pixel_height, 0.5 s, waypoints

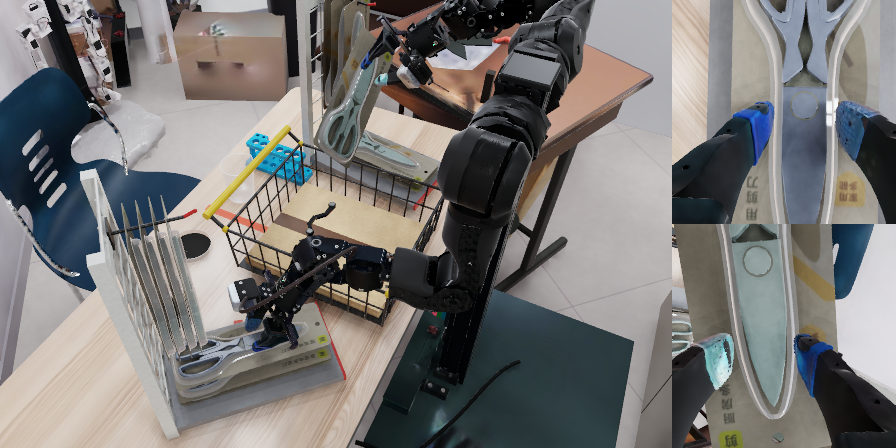R 68 623 996, -77 63 9, -63 -78 0, 36. L -140 873 567, -57 79 -23, -35 3 94, 38. Camera 965, 0 72 69, 100 0 0

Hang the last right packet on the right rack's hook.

R387061336571471467478 L253338092500500500476
